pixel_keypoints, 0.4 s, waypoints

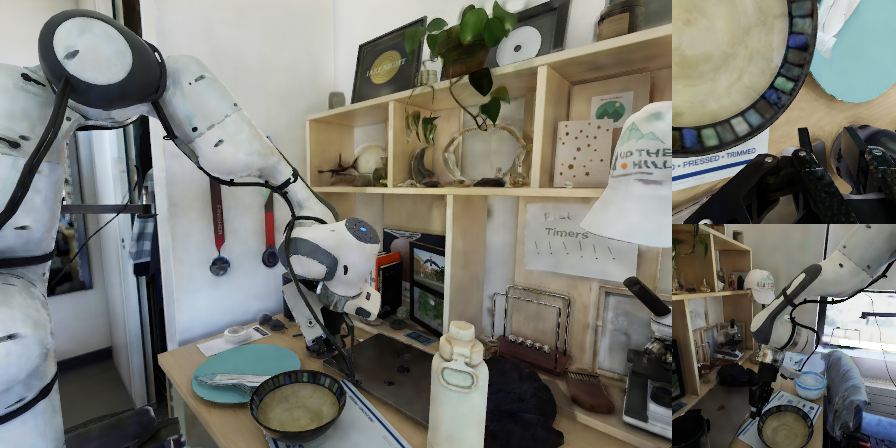R -41 284 764, -25 81 54, -47 -59 66, 29. Camera 502, -1 -99 -13

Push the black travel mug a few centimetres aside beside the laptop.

R501637613495697602486670605
